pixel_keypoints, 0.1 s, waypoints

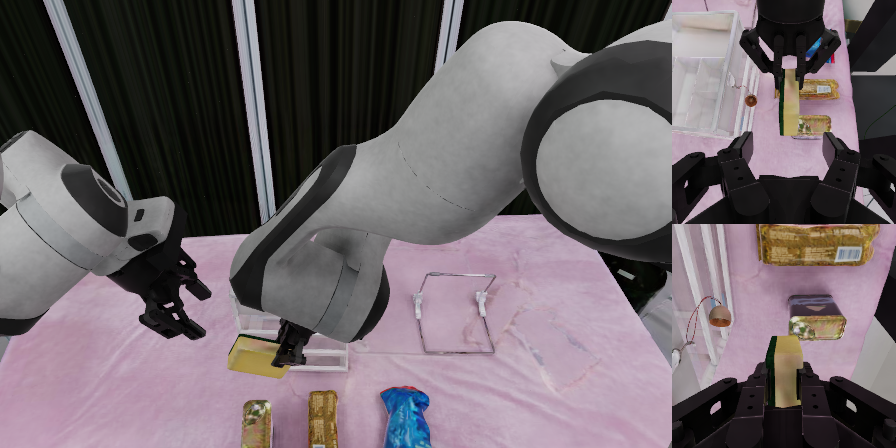R -90 207 826, -41 69 60, 6 68 -73, 19. L -201 128 745, 46 62 63, 7 68 -73, 62. Camera 940, -1 -73 -68

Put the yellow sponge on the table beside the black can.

R472625499444682491444698508 L324587532376689527382618529
